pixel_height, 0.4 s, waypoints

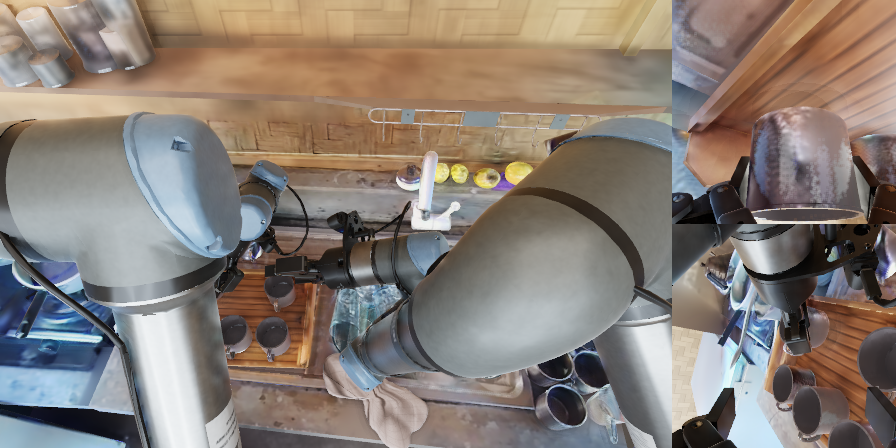R -142 686 366, -88 46 15, 48 84 26, 87. L -334 804 411, -57 71 -42, 59 0 -80, 67. Camera 870, -4 82 58, 100 5 0

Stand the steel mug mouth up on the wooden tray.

R284279184500500500501 L208287057499499500511
